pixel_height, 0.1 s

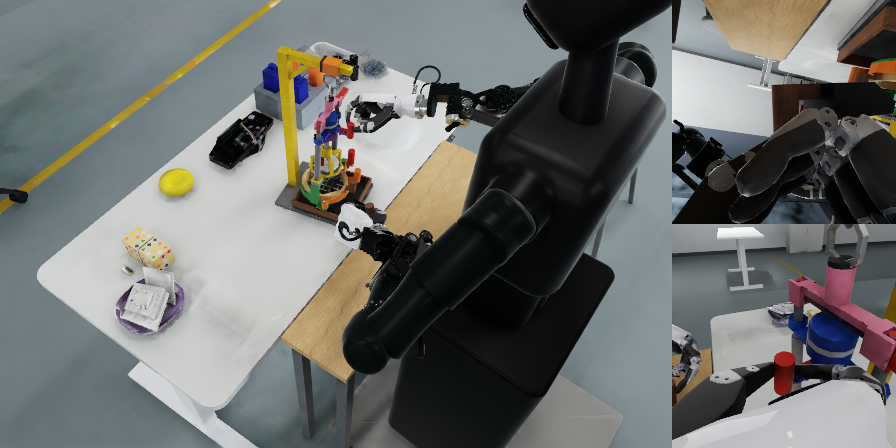R 38 881 986, -79 22 -58, -59 1 81, 15, tips -15 126 190, -16 169 200, -26 128 150, -48 134 143, -69 139 137. L 85 979 825, 47 24 85, -88 20 43, 19, tips 57 137 190, 60 179 201, 60 135 146, 80 139 136, 101 145 128. Camera 1143, 0 78 62, 100 0 0

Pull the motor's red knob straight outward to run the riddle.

R353128263500500501485t500500500 L372209164500500500481t500500500i500499500
